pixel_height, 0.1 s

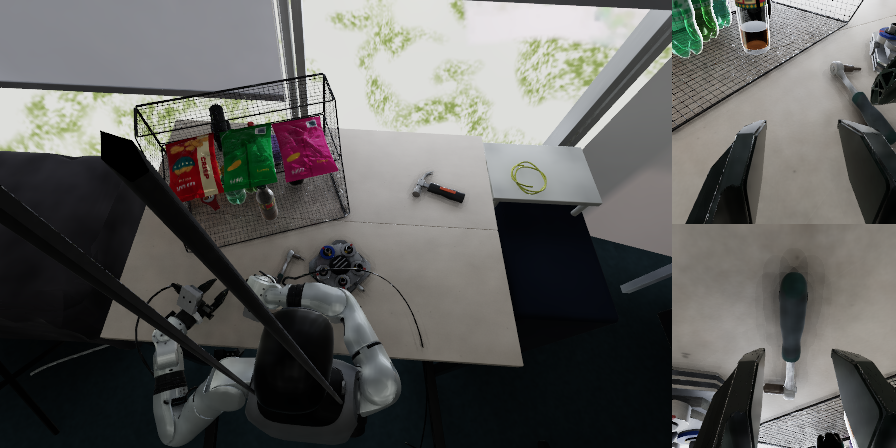R -158 930 312, 4 94 34, -93 -8 35, 38. L -289 884 296, 52 25 82, 84 0 -54, 40. Camera 986, 2 88 48, 100 -2 0

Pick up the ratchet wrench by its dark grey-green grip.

R272283056511498488499 L219286102500500500501
